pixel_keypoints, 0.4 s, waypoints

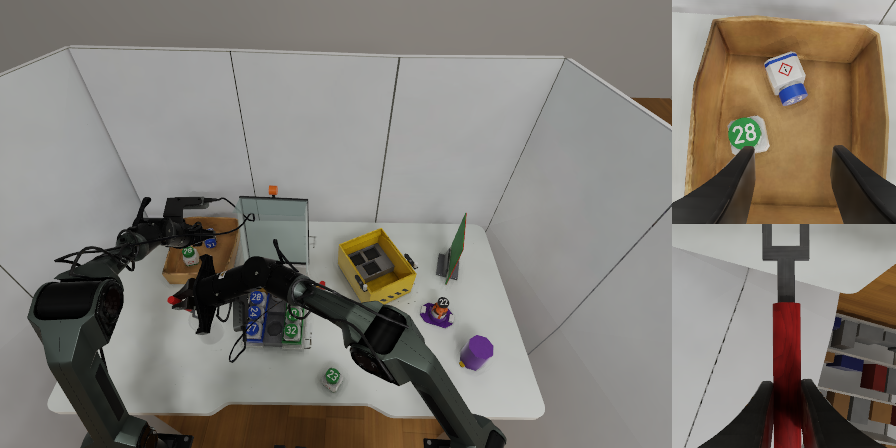R -331 165 761, -87 32 37, 13 88 -46, 15. L -394 36 972, -5 10 99, 100 -3 5, 43. Camera 923, 2 -65 -76

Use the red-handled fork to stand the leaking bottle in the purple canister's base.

R395611564355625555354638565 L339515500370519500344520500
